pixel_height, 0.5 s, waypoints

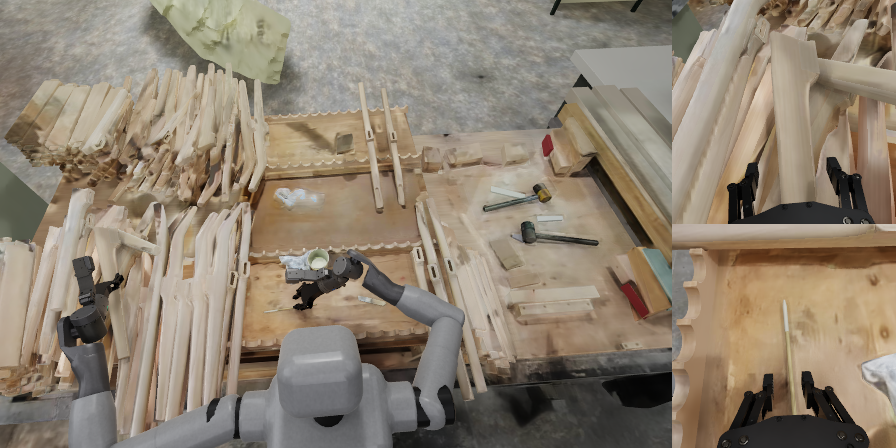R -138 1142 452, -68 73 -12, -13 4 99, 28. L -723 1006 470, -41 54 74, 90 14 40, 68. Camera 1206, 0 83 56, 100 0 0

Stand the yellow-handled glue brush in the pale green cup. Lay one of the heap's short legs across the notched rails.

R294303058501496497497 L104280200500500500499
